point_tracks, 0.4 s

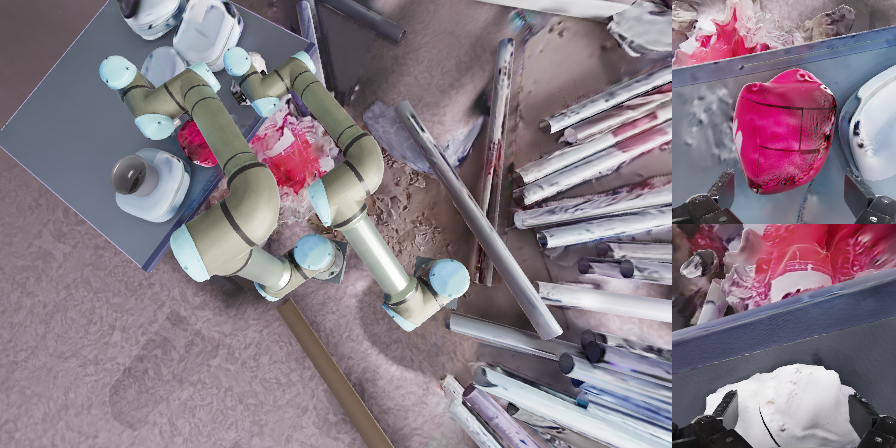R -307 -493 1217, -9 -10 99, -77 63 -1, 88. L -517 -326 1063, -1 10 99, -73 68 -8, 87. Camera 1667, -11 -23 -97
0: (249.2, 83.1, 1.098)
1: (266.0, 84.8, 1.218)
2: (244.0, 102.8, 1.217)
10: (160.6, 108.8, 0.943)
11: (167.3, 136.2, 1.058)
12: (192.2, 114.9, 1.067)

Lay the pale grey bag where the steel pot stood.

0: (250.0, 84.2, 1.106)
1: (265.2, 86.9, 1.225)
2: (246.0, 102.5, 1.225)
10: (160.7, 108.7, 0.944)
11: (167.3, 136.1, 1.059)
12: (192.3, 114.8, 1.067)
